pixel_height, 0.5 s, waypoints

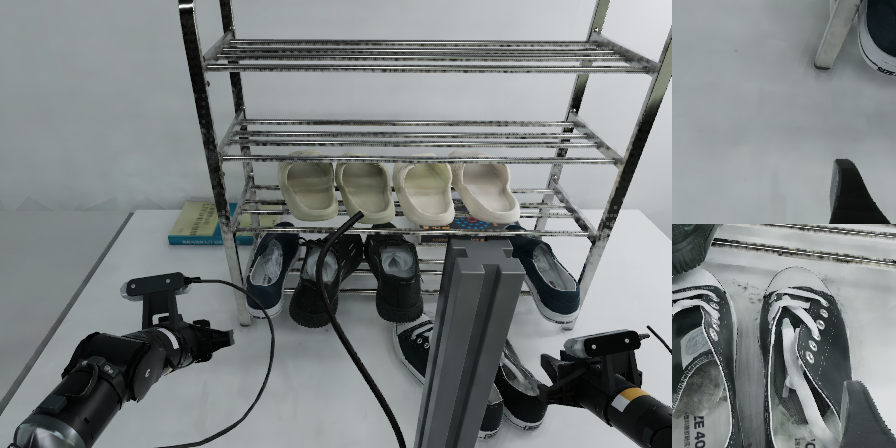R 329 546 452, -17 42 89, 98 -2 20, 25. L -204 511 464, 5 65 76, 99 -14 5, 28. Camera 678, 0 56 83, 100 0 0

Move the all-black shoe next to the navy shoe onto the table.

R531354131508482493500 L252291197486519500499
